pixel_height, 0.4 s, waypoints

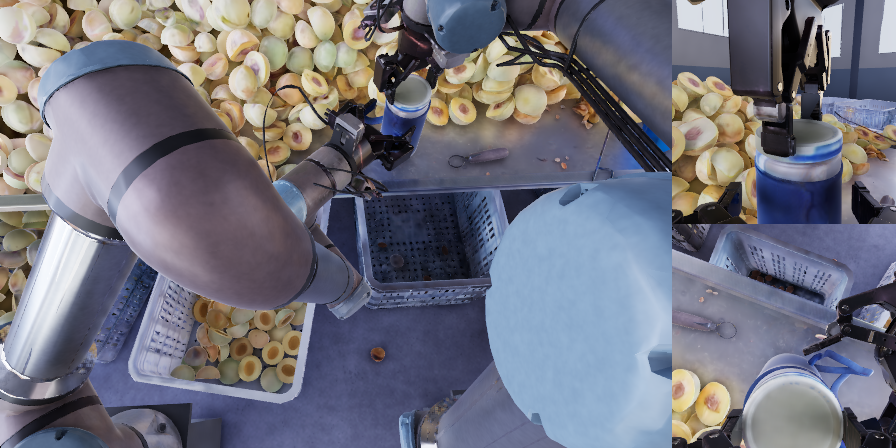R 149 568 512, 3 100 1, -91 3 -41, 78. L 126 609 488, 65 18 74, 75 0 -66, 87. Camera 760, 3 92 40, 100 -3 0

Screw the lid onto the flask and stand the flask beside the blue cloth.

R414075231501500500460 L390110180500507500501
